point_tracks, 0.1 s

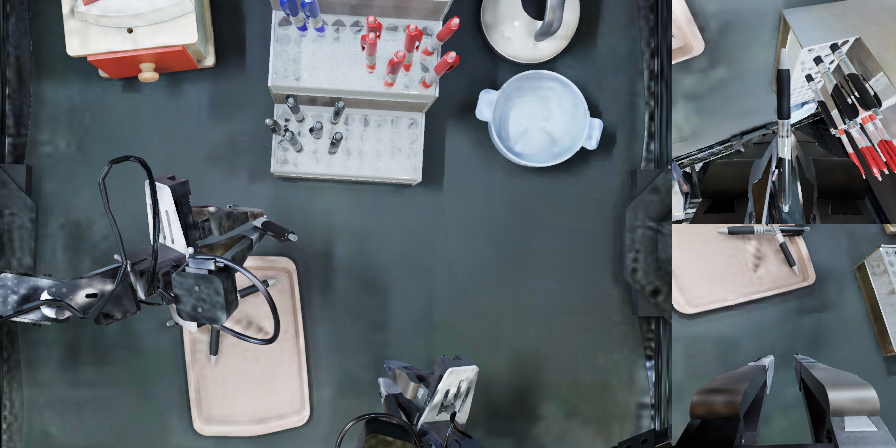R 61 172 744, -52 -41 75, 29 -91 -29, 15. L -84 -1 695, 74 -30 60, -9 -93 -36, 7. Camera 852, 1 -2 -100
0: (461.1, 446.9, 0.654)
1: (385.5, 389.7, 0.749)
2: (395.4, 363.1, 0.739)
10: (151.9, 261.3, 0.623)
11: (254.0, 211.0, 0.690)
12: (257.4, 234.8, 0.699)

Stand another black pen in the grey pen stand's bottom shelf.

0: (461.1, 446.9, 0.654)
1: (385.5, 389.4, 0.749)
2: (395.3, 363.2, 0.739)
10: (152.1, 262.4, 0.628)
11: (256.4, 207.0, 0.683)
12: (261.5, 224.7, 0.690)
